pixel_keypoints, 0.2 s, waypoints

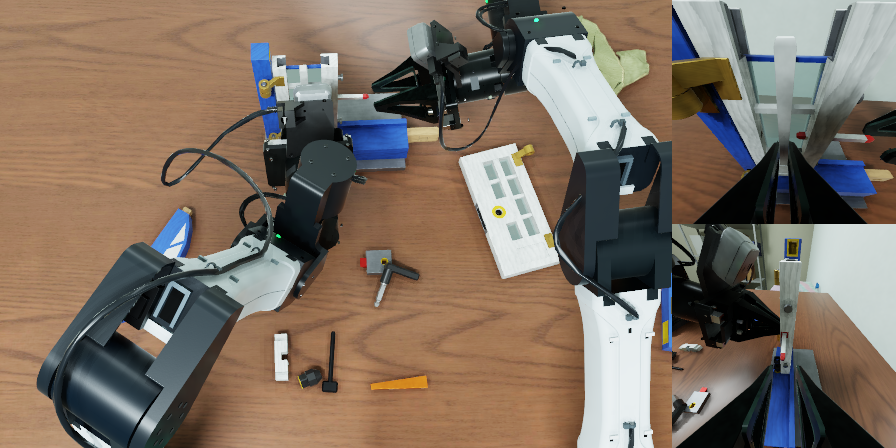R 59 -159 863, -97 16 21, -8 -94 34, 22. L -36 -137 864, -6 -79 61, 100 -6 2, 8. Camera 901, 0 -34 -94

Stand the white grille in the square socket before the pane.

R655287509560331495556282497 L474446500479335500463337500
